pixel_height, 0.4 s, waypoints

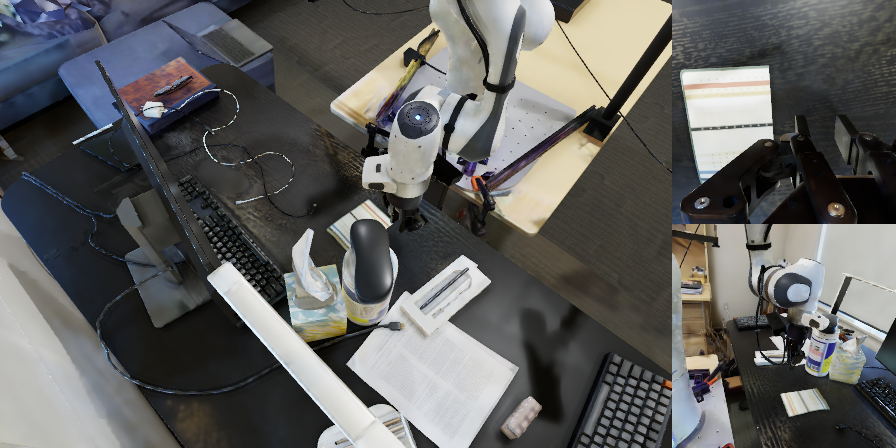R 143 855 533, 3 100 4, 61 1 -79, 26. Camera 951, 0 85 53, 100 0 0

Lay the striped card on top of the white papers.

R352198083495495503505
